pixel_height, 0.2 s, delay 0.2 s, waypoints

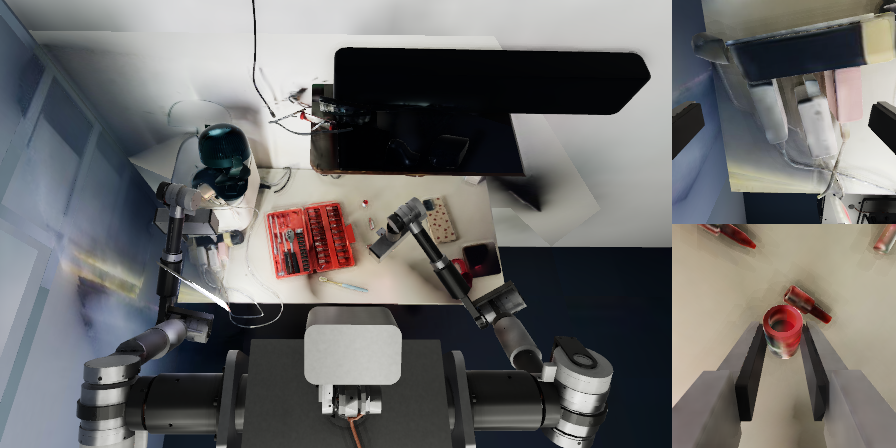R 196 1185 492, 10 98 18, 73 -20 66, 16. L -403 1117 490, -1 100 2, 100 1 0, 82. Camera 1234, 1 90 44, 100 -2 0

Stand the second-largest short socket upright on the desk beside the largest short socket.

R388236046522501517497 L199239115500500500500
